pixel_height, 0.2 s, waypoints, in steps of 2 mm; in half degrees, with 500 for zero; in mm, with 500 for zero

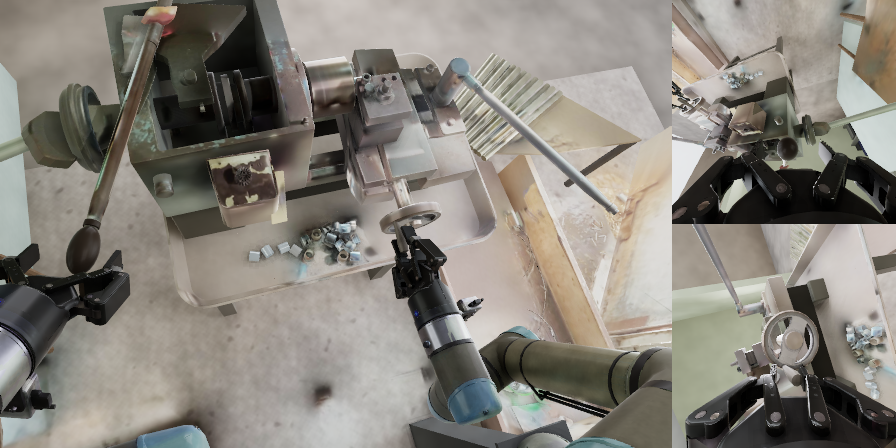R 230 809 249, -25 28 93, -25 91 -34, 38. L -228 568 141, 5 71 70, -100 0 8, 88. Camera 1795, 12 94 32, 99 -13 0

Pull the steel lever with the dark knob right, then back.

R410236498494506521499 L078254614
